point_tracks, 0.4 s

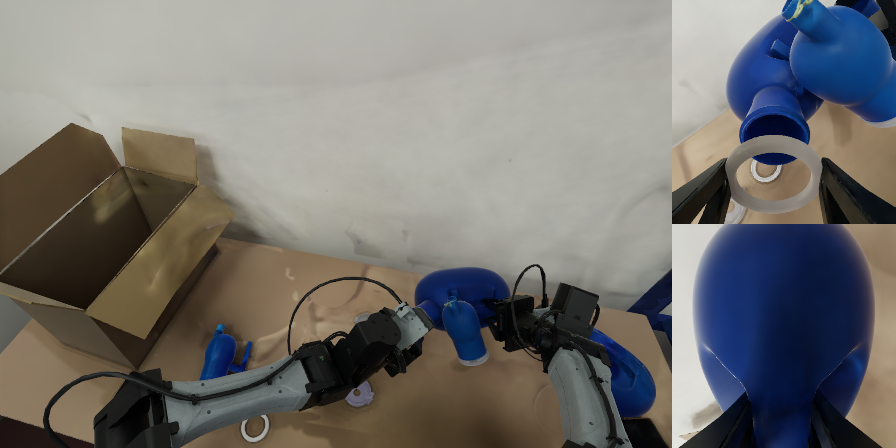R 328 182 767, -30 -12 95, 9 98 15, 30. L 143 206 705, 66 -14 74, 59 71 -39, 56. Camera 864, 0 -69 -73
0: (534.7, 331.3, 0.653)
1: (488.3, 297.7, 0.763)
2: (488.8, 319.8, 0.771)
10: (372.9, 352.8, 0.616)
11: (421.3, 344.4, 0.690)
12: (395.6, 312.8, 0.720)

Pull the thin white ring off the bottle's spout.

0: (534.7, 331.4, 0.653)
1: (488.4, 304.5, 0.765)
2: (488.6, 313.4, 0.768)
10: (369.8, 362.4, 0.557)
11: (405.4, 358.1, 0.649)
12: (395.9, 340.0, 0.663)
